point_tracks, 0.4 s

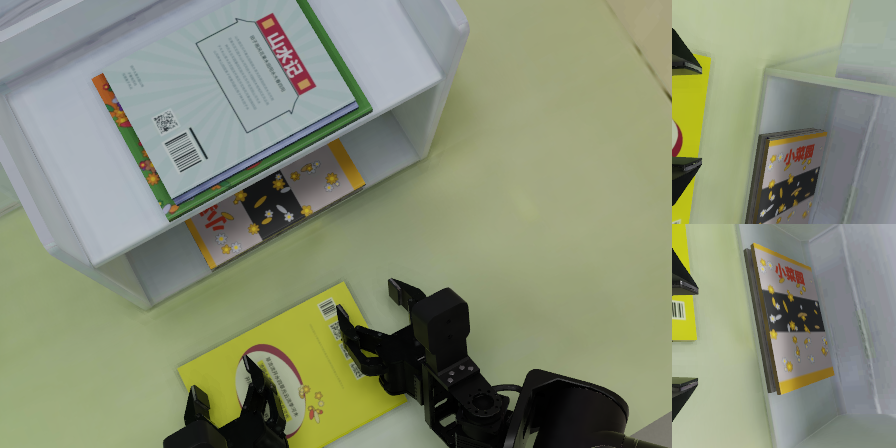R 37 91 1031, -50 -53 69, 86 -40 32, 63. L -124 176 1014, -27 -65 71, 85 -50 -13, 63. Camera 1086, 0 -21 -98
0: (427.9, 369.8, 0.949)
1: (336.9, 318.6, 1.018)
2: (398.3, 287.9, 1.045)
10: (247.0, 470.0, 0.929)
11: (256.6, 362.5, 1.009)
12: (195.1, 397.8, 1.020)

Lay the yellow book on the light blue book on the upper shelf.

0: (420.9, 414.3, 0.945)
1: (330.5, 359.1, 1.014)
2: (392.1, 327.7, 1.041)
10: (238.6, 515.5, 0.925)
11: (249.3, 404.9, 1.006)
12: (187.7, 438.7, 1.016)
